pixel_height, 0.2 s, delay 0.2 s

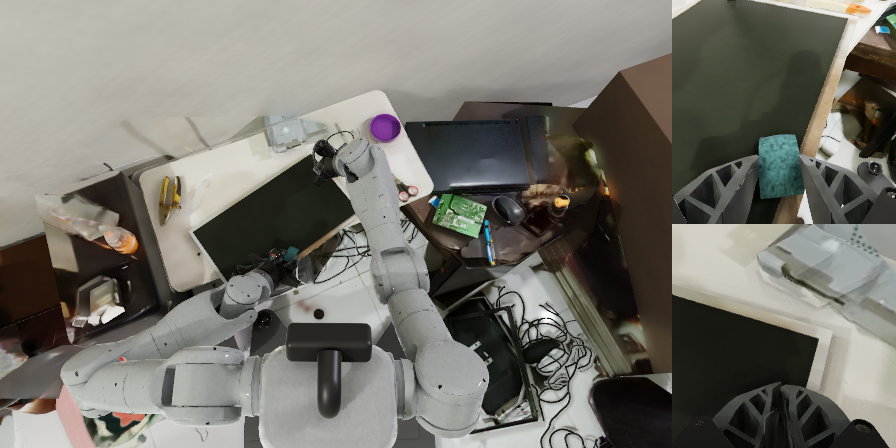R -44 1243 635, -48 80 35, 58 0 81, 4. L -120 1242 366, 37 68 63, 86 1 -51, 26. Camera 1272, 0 94 35, 100 0 0

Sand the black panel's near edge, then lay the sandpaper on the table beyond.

R320171018498501498499 L309244028499500500490
